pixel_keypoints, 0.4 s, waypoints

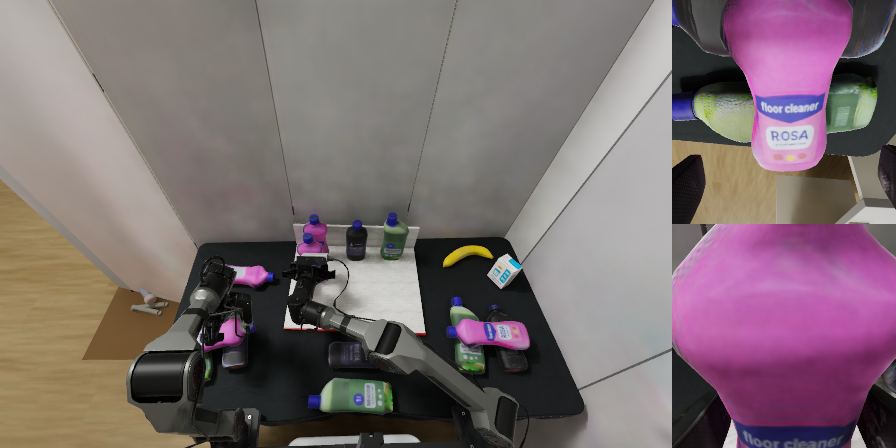R -78 118 1025, 8 -46 89, 100 1 -9, 65. L -341 273 859, -35 68 64, 24 73 -64, 99. Camera 975, -2 -65 -76

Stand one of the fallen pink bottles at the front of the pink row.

R469583485469547483482547487 L381615500376683497376618503
